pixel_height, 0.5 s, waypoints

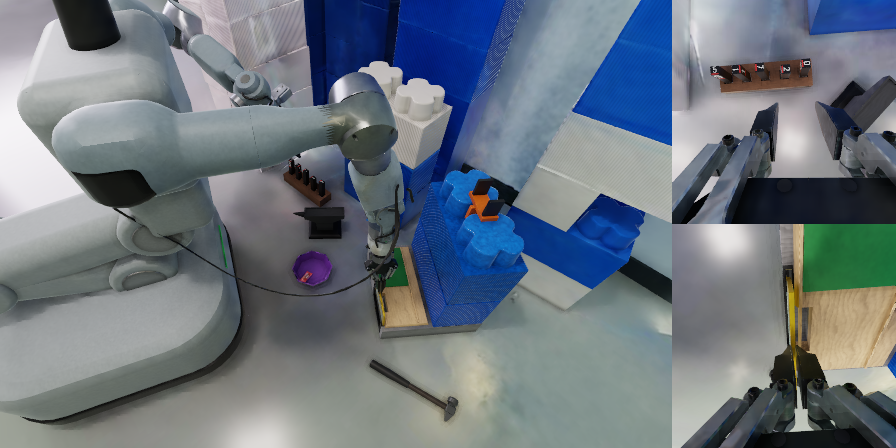R 127 907 456, 4 94 -34, 100 -1 8, 4. L -141 747 895, 27 93 25, 68 0 -73, 33. Camera 1022, 0 79 62, 100 0 0

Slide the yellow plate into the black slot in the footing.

R379290111505500500496 L296153275500500500501
